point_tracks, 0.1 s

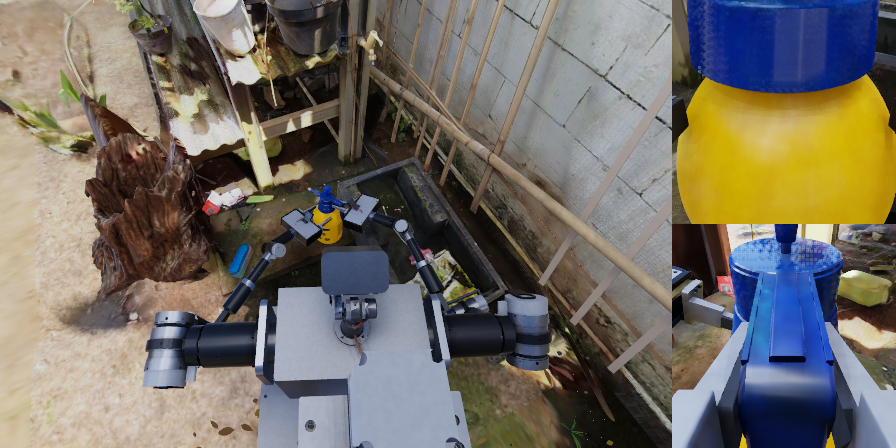R 4 -80 1452, -81 -30 50, 54 -71 45, 21. L -62 -44 1508, 66 -47 58, 73 58 -36, 82. Camera 1450, 0 -53 -85
0: (362.0, 212.8, 1.392)
1: (334.3, 207.8, 1.442)
2: (339.7, 200.9, 1.461)
10: (301.1, 227.2, 1.438)
11: (330.2, 220.5, 1.490)
12: (312.9, 206.9, 1.527)

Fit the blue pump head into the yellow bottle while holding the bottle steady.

0: (362.0, 213.0, 1.394)
1: (335.7, 206.5, 1.449)
2: (338.3, 203.1, 1.459)
